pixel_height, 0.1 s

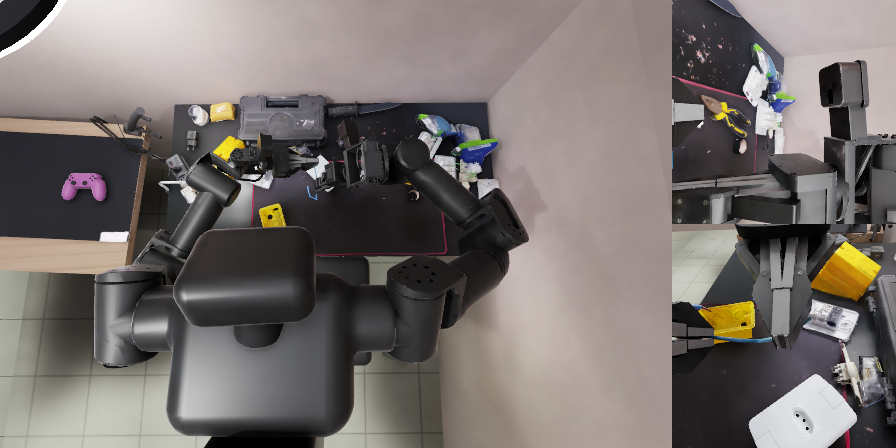R -50 792 232, -64 76 -7, 76 65 8, 3. L -67 790 303, 95 30 11, 12 -1 -99, 0. Camera 984, 0 99 15, 100 0 0

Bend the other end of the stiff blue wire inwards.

R318186195503499482497 L314163184499501515500
